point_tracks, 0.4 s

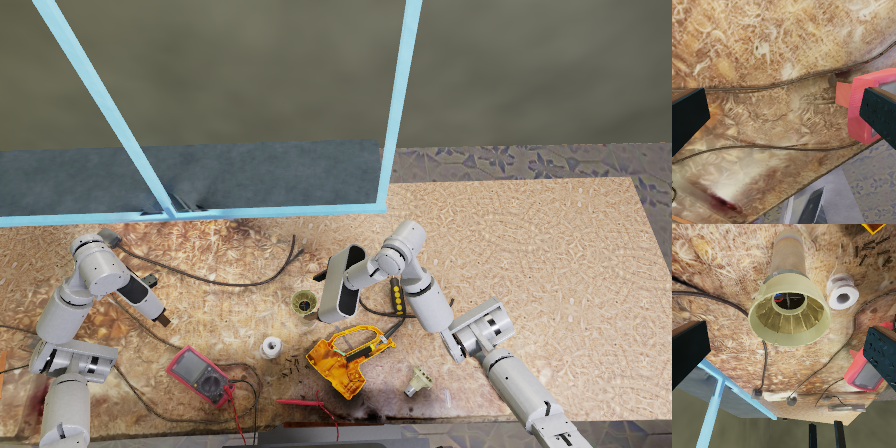R -53 178 1123, -49 34 80, -19 86 -48, 93. L -450 209 1124, 3 52 85, 80 50 -33, 94. Camera 1274, 0 -49 -87
0: (338.5, 285.9, 1.026)
1: (318.9, 276.1, 1.150)
2: (308.9, 319.5, 1.096)
10: (130.7, 290.0, 1.022)
11: (166.8, 323.2, 1.105)
12: (135.5, 297.1, 1.143)

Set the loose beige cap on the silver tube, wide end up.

done
